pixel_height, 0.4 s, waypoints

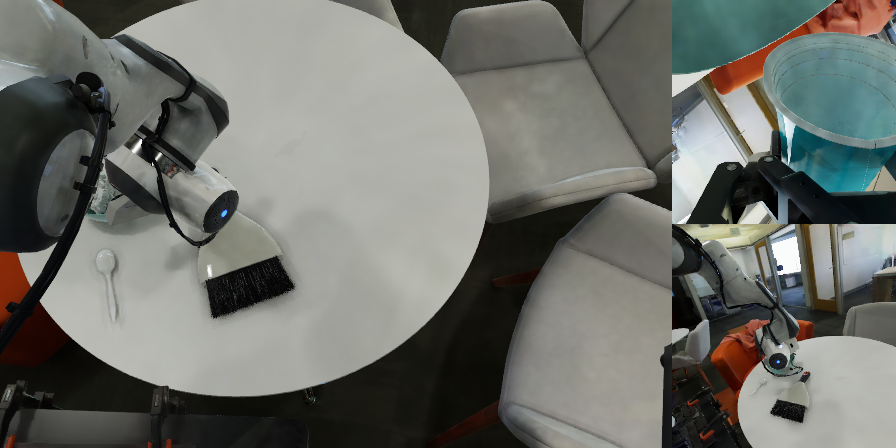R -402 768 592, -74 24 63, -65 -51 -57, 72. Camera 928, 1 89 46, 100 -1 0

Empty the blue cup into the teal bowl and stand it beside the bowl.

R118114165449527542501
